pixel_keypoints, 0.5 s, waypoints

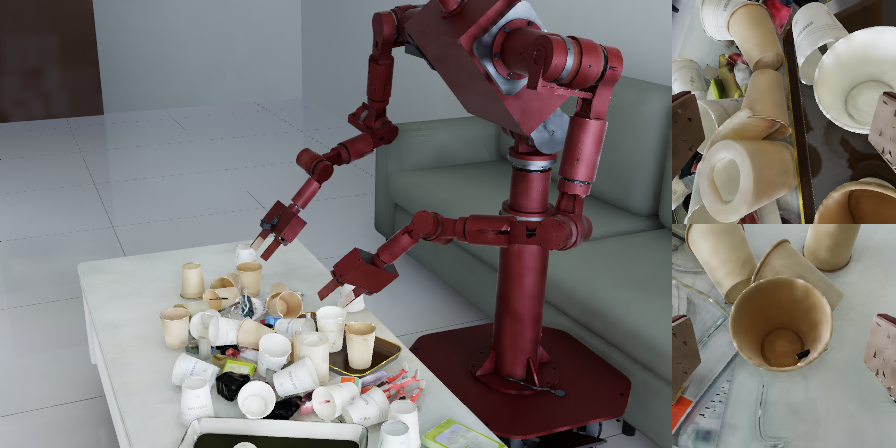R -210 74 2214, -62 78 -3, -43 -31 85, 74. L -3 170 1850, -69 61 39, 64 26 73, 73. Camera 955, 0 -94 -34

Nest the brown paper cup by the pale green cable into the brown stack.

R452490501431548501420531501 L538564480512633462484586489
